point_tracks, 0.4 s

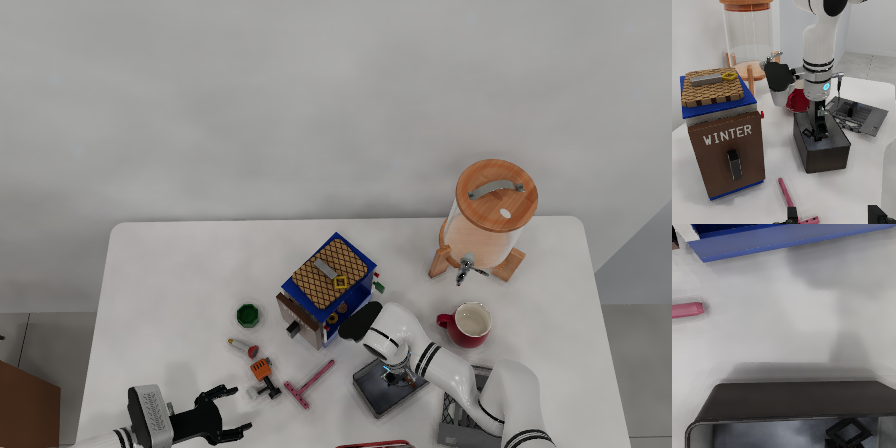R 149 323 1293, 21 43 88, 80 -59 9, 13. L -180 336 1089, 76 -7 65, 42 82 -40, 62. Camera 1328, -1 -44 -90
0: (398.9, 361.8, 1.188)
1: (399.4, 379.1, 1.292)
2: (411.5, 369.9, 1.295)
10: (174.8, 429.3, 1.011)
11: (244.8, 431.3, 1.072)
12: (228.7, 388.8, 1.105)

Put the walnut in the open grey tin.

0: (398.9, 361.7, 1.188)
1: (396.7, 381.2, 1.291)
2: (414.2, 367.7, 1.296)
10: (174.8, 429.1, 1.011)
11: (244.8, 431.2, 1.072)
12: (228.7, 388.7, 1.105)
